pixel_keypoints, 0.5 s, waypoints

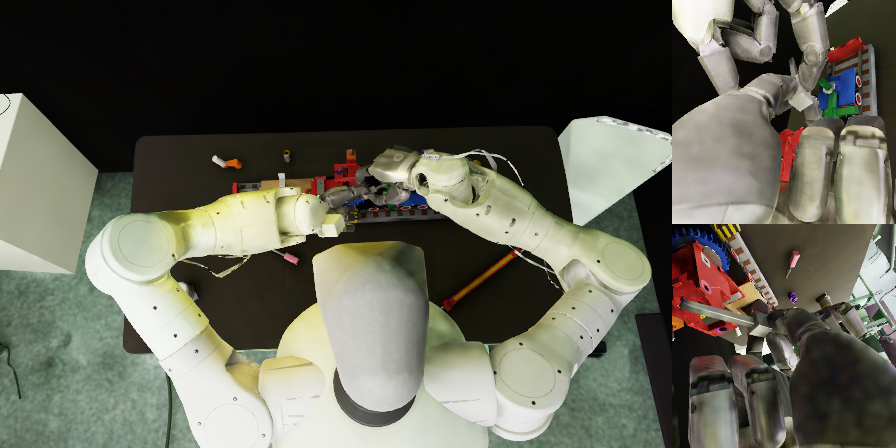R 71 -69 1134, -39 42 82, 46 86 -22, 12, tips -28 -87 194, -26 -103 195, -15 -76 99, 4 -80 92, 22 -87 79. L 69 -68 1134, 94 -28 18, -8 32 95, 14, tips -31 92 191, -30 114 190, -12 79 97, 5 80 91, 24 86 80. Camera 1301, -1 -32 -95

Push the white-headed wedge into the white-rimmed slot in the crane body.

R562408492531436494540464491t496508505i498494503m500500500r500500500 L480477499530457494532452506t500500500m500500500
